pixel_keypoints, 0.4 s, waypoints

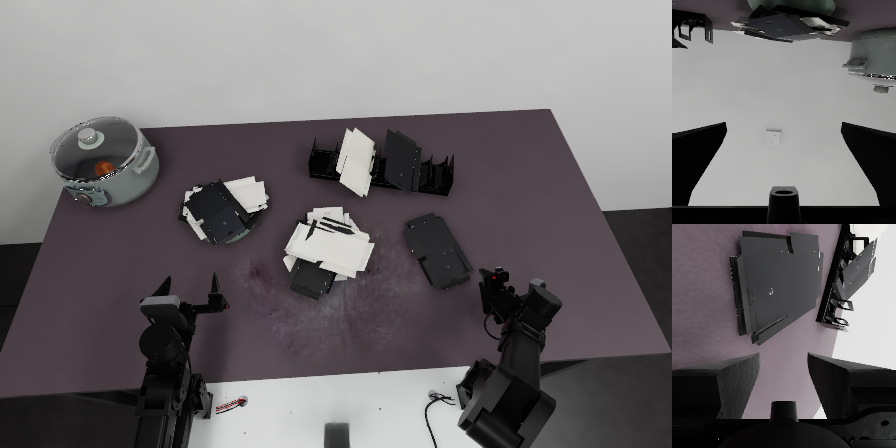R 376 140 968, -18 -47 86, -19 -85 -50, 43. L -329 128 860, -3 -78 63, -99 8 6, 106. Camera 986, -1 -51 -86

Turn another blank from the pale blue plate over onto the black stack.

R614638481589597480591565458
